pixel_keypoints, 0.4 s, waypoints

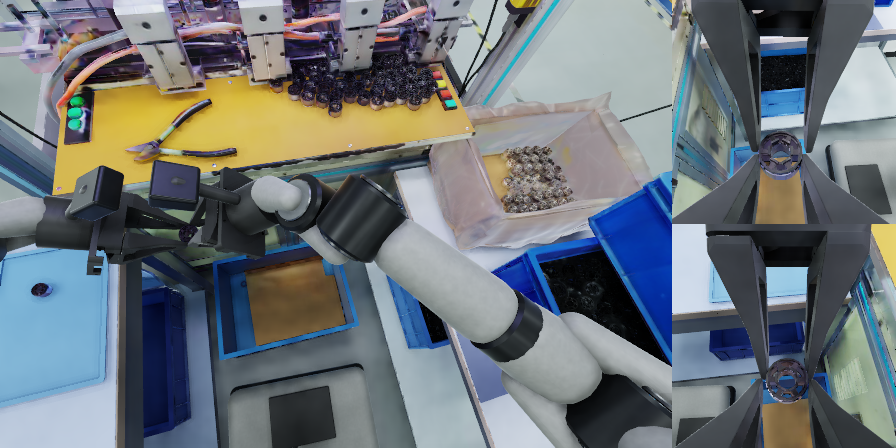R -184 12 412, -83 29 47, -11 -92 37, 28. L -210 15 413, 79 13 59, 12 92 -37, 24. Camera 652, 9 -39 -92

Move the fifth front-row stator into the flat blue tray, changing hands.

R433467493366542489369481498 L218497486337537490339495486
